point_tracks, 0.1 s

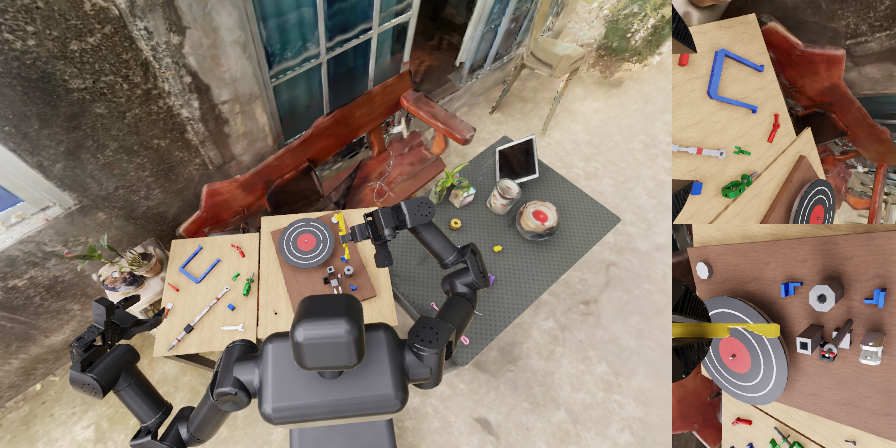R 34 53 1184, -48 23 85, -83 20 -52, 12. L -577 247 1083, 34 -37 86, 91 34 -22, 94. Camera 1300, -2 -49 -87
0: (364.5, 232.0, 1.082)
1: (349.5, 238.0, 1.193)
2: (342.1, 240.0, 1.176)
10: (122.8, 324.5, 0.979)
11: (170.4, 308.1, 1.070)
12: (141.9, 294.1, 1.095)

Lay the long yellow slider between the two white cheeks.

0: (359.1, 230.1, 1.071)
1: (344.2, 235.3, 1.181)
2: (339.6, 237.4, 1.171)
